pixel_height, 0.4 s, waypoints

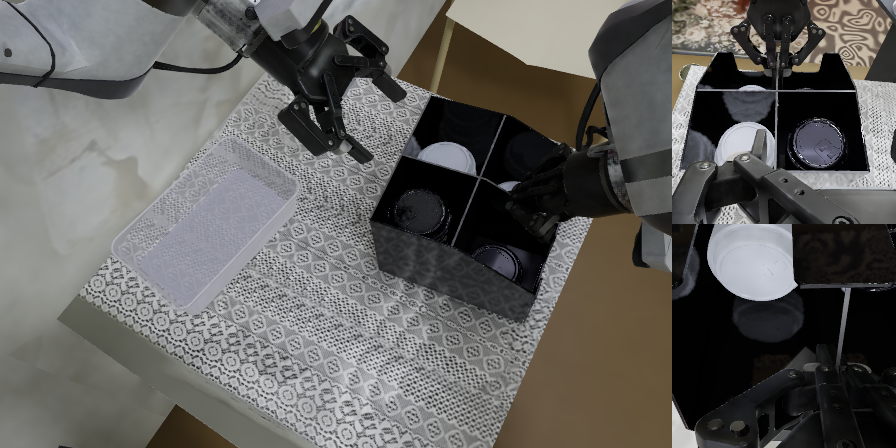R 161 600 335, -55 79 28, -46 -1 -89, 4. L 15 471 359, 68 65 -34, -43 -2 -90, 88. Camera 713, -7 88 46, 100 8 0

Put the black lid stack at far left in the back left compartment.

R507202105500503500496 L387130241500500500500
